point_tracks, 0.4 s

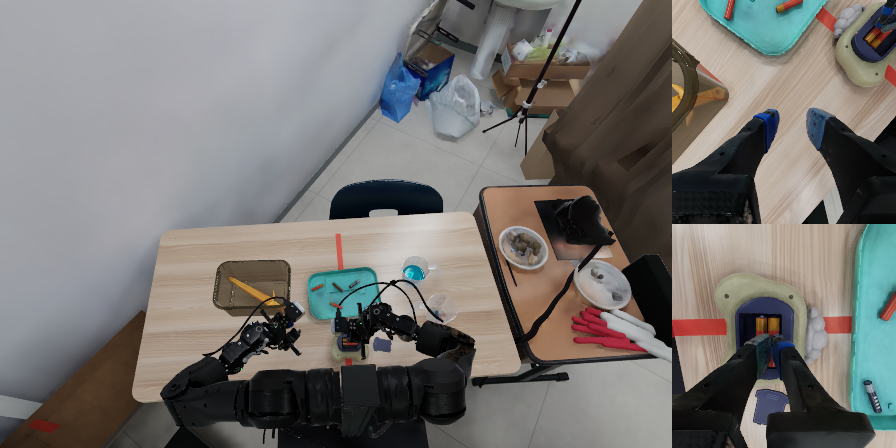R 40 353 1178, -40 53 75, -4 -83 56, 0. L -121 308 1123, 39 14 91, 68 62 -39, 23. Camera 1244, 0 -53 -85
0: (366.9, 325.7, 1.088)
1: (349.3, 341.7, 1.173)
2: (348.9, 335.3, 1.184)
10: (272.9, 333.3, 1.014)
11: (299.7, 334.0, 1.115)
12: (290.3, 323.2, 1.132)

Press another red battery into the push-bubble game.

0: (368.0, 327.2, 1.091)
1: (351.4, 343.3, 1.176)
2: (351.0, 336.8, 1.187)
10: (272.9, 333.3, 1.014)
11: (299.8, 334.1, 1.115)
12: (290.2, 323.1, 1.132)
